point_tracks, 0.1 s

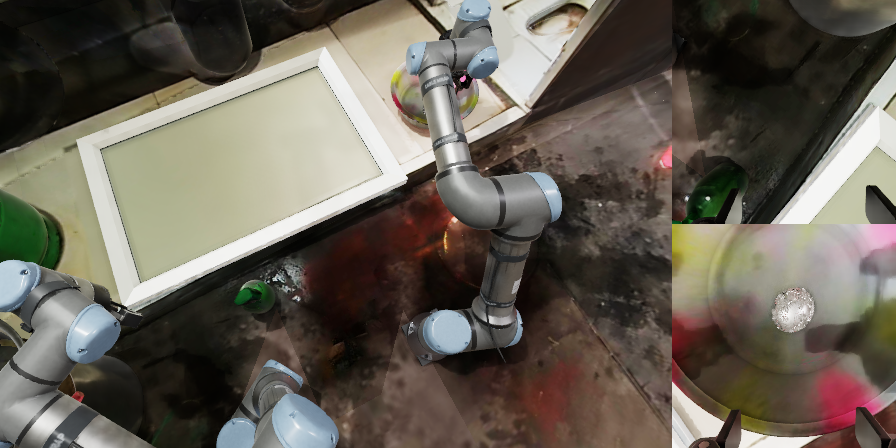R 349 -429 1202, 0 35 94, 100 5 -2, 79. L -482 197 828, 0 35 94, -91 -40 15, 83. Camera 1263, 0 -35 -94
0: (452.6, 66.5, 1.090)
1: (426.8, 93.3, 1.203)
2: (456.9, 94.7, 1.201)
10: (90.4, 303.1, 0.715)
11: (105.4, 300.9, 0.836)
12: (142.7, 320.5, 0.820)

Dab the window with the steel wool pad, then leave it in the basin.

0: (452.7, 65.4, 1.084)
1: (426.8, 92.4, 1.197)
2: (456.9, 93.7, 1.195)
10: (90.3, 303.2, 0.715)
11: (105.3, 301.0, 0.836)
12: (142.7, 320.6, 0.820)
